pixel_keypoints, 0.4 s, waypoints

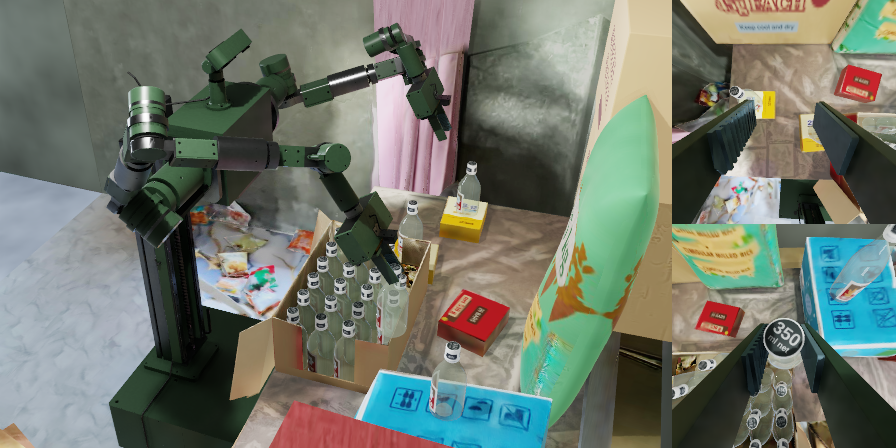R 117 98 1558, 53 79 30, -35 53 -77, 28. L 282 -245 2016, 45 81 38, -31 54 -78, 52. Camera 1303, 0 -83 -56

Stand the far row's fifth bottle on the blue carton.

R534554437567625429563634442 L587303500603372499609352502
